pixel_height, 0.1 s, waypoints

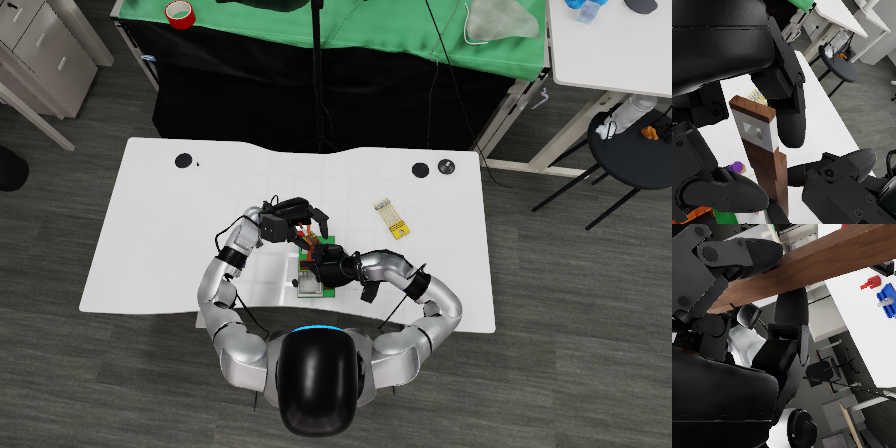R -34 896 262, -36 53 77, -84 18 -52, 17, tips 5 74 132, 3 99 127, -42 45 65. L -54 853 283, 50 66 -57, -84 20 -50, 37, tips 13 -62 127, 11 -107 133, -36 -43 61. Camera 1091, 0 93 36, 100 0 0

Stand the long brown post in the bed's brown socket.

R324254195500500501483t500500500i500500500 L315241234500499501463t503489497i502511497m500500500
